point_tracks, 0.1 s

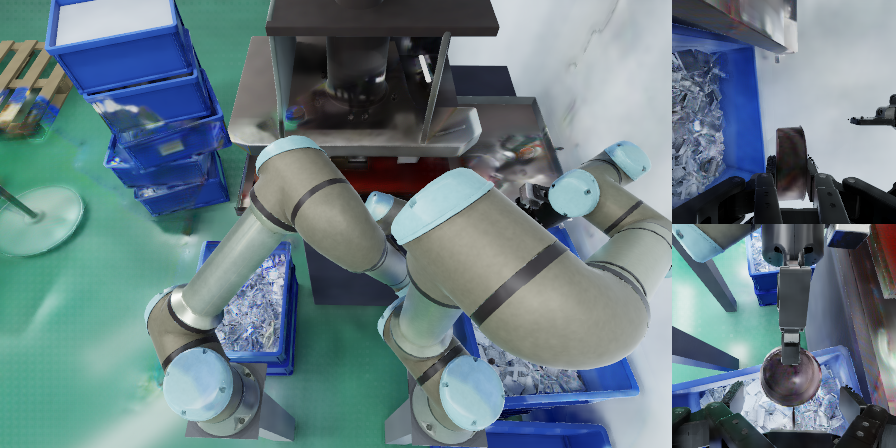R 427 28 932, -32 46 83, 16 -84 53, 88. L 379 50 982, 94 29 20, 32 -46 -83, 28. Camera 837, -2 -53 -85
0: (546.7, 211.6, 0.833)
1: (510.5, 254.3, 0.904)
2: (506.9, 217.2, 0.960)
10: (441.1, 229.7, 0.958)
11: (487.7, 239.1, 0.962)
12: (475.8, 246.8, 1.002)

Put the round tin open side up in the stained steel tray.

0: (544.2, 212.9, 0.840)
1: (508.5, 255.2, 0.911)
2: (505.0, 218.3, 0.967)
10: (440.9, 230.3, 0.959)
11: (483.8, 241.9, 0.975)
12: (478.9, 245.2, 0.991)
